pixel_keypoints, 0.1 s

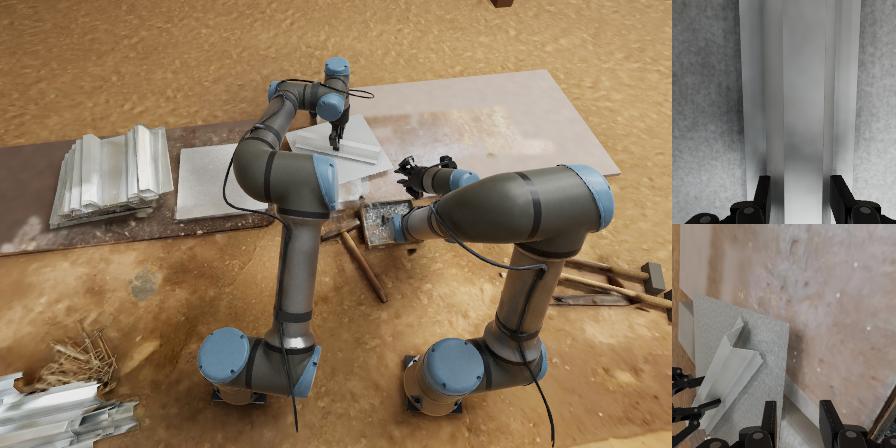R 208 -156 1228, -38 -19 91, 32 89 32, 32. L 7 -292 1370, 0 54 84, 28 -80 52, 42. Camera 1074, 0 -54 -84

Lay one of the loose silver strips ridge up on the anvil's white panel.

R585433500561416499566442501 L502344504502380496502385511
